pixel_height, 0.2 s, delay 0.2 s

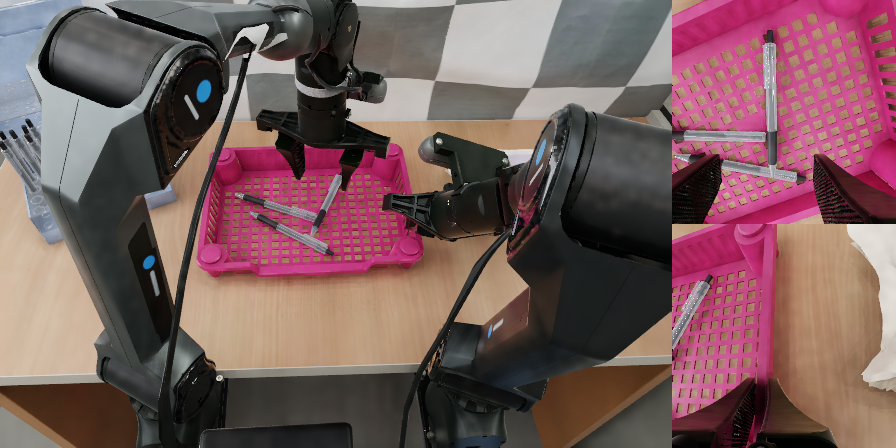R 122 538 434, -35 80 49, 93 37 6, 7. L -7 488 474, 1 100 -2, 95 -2 -32, 59. Camera 581, 2 78 62, 100 -2 0

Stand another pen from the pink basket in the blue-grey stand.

R417224041498500501494 L328183050493500504460
